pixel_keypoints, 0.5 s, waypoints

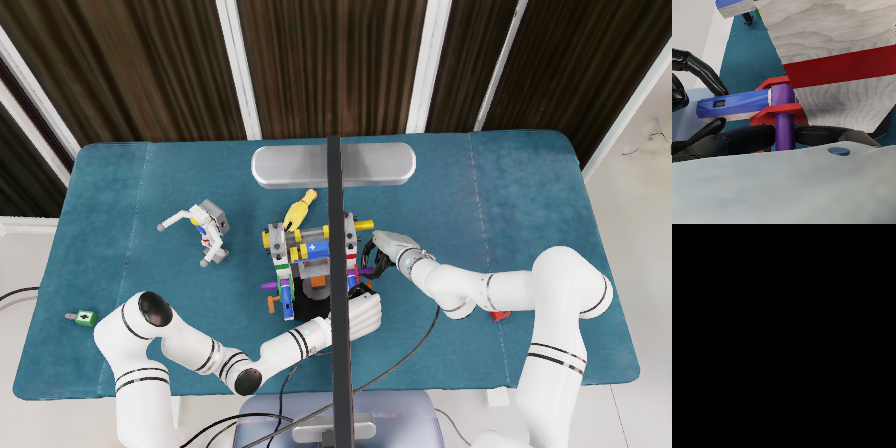R 61 104 1177, -68 57 47, -11 -71 69, 14, tips -8 101 114, -25 114 146, -24 69 86, -40 74 74, -55 78 62. L 39 158 1149, -6 -27 96, 100 -9 4, 19, tips -13 97 116, 3 117 149, 10 72 83, 28 75 80, 45 79 71. Camera 1238, -1 -49 -87

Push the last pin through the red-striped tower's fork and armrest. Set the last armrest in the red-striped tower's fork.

R569526500529578503528567495t500500500i500500500 L524648498523612499514614499t500500500i500499500
